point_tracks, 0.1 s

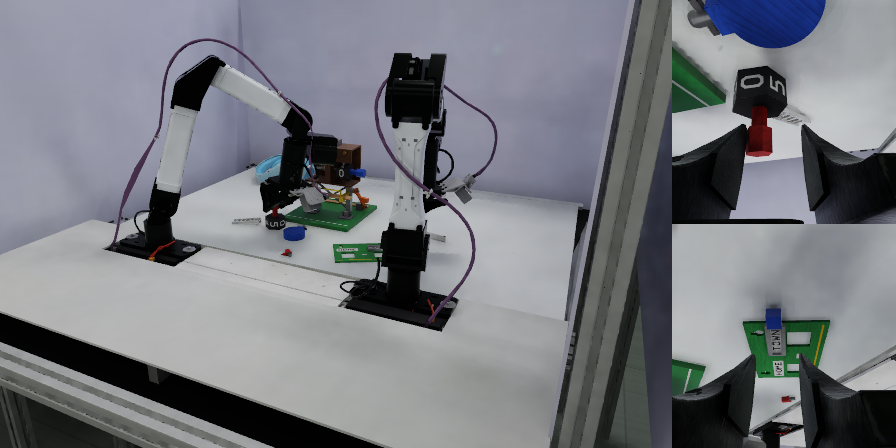R 161 -4 1246, 0 93 36, 5 36 -93, 36. L -154 -41 1379, -17 88 45, -66 23 -71, 45. Camera 513, 0 -93 -36
0: (408.1, 172.4, 1.203)
1: (403.3, 218.2, 1.272)
2: (407.5, 226.8, 1.220)
10: (281.8, 164.6, 1.326)
11: (266.2, 210.7, 1.356)
12: (285.2, 205.4, 1.402)

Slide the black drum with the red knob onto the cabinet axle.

0: (408.2, 172.3, 1.203)
1: (403.3, 218.1, 1.272)
2: (407.5, 226.8, 1.220)
10: (285.7, 165.2, 1.330)
11: (269.7, 211.0, 1.361)
12: (285.9, 204.1, 1.413)
